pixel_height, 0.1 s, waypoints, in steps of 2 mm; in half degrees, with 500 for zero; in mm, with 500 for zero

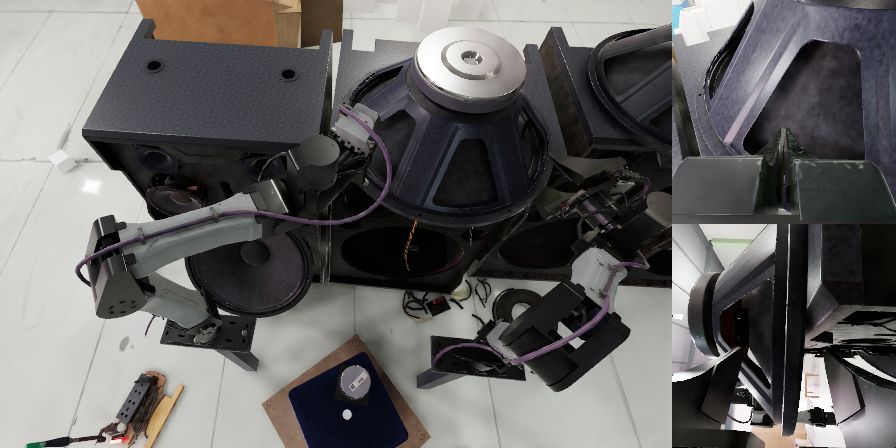R 427 579 442, -42 0 91, -1 100 0, 86. L 79 540 469, 59 5 80, 80 2 -60, 0. Camera 1451, 2 88 48, 100 -2 0

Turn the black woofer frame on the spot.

R541170434499501500501 L379137461501499497500
